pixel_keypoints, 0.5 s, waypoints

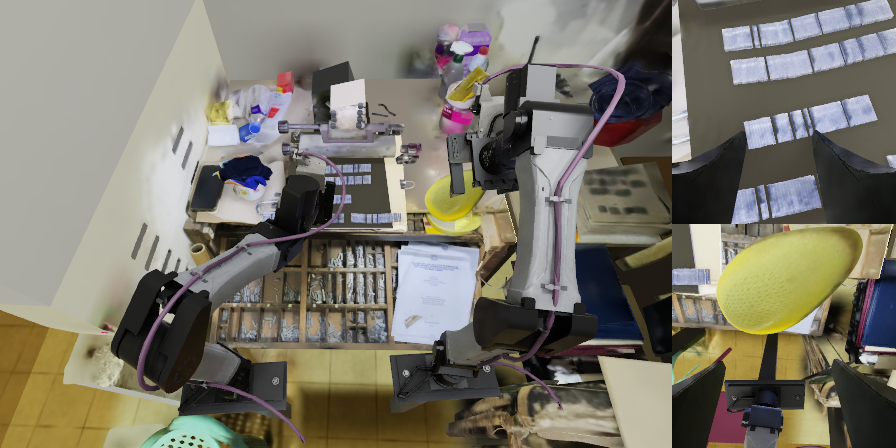R 262 -67 677, -2 5 100, 100 -7 2, 87. L -49 -57 866, 19 -53 83, 98 18 -11, 55. Camera 745, -1 -51 -86

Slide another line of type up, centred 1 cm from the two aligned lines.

R670429500611450500667444500 L473504534503473534471462533
